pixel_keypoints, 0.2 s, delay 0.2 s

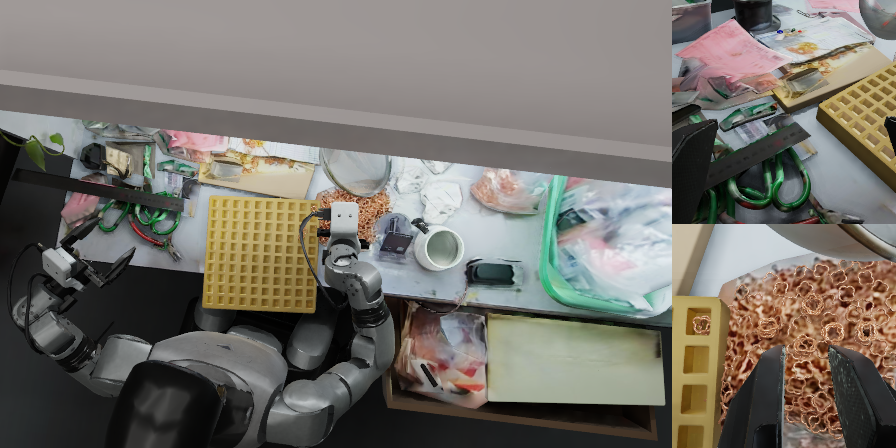R 15 -11 949, 2 -55 83, 100 2 0, 21. L -405 23 839, 62 -72 32, 77 63 -8, 82. Camera 1011, 0 -7 -100

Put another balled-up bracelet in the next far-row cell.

R506545505496492505518494504 L226594500
